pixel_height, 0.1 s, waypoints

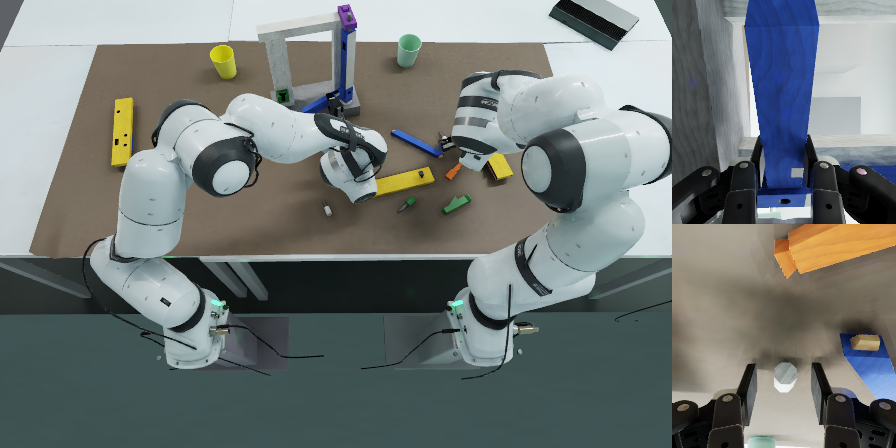R 348 1018 728, -24 82 52, -91 0 -42, 42. L -17 937 817, -28 -2 96, 2 -100 -2, 32. Camera 1034, 0 92 40, 100 0 0

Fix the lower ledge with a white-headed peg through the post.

R447141017500500500501 L332100096499501500468
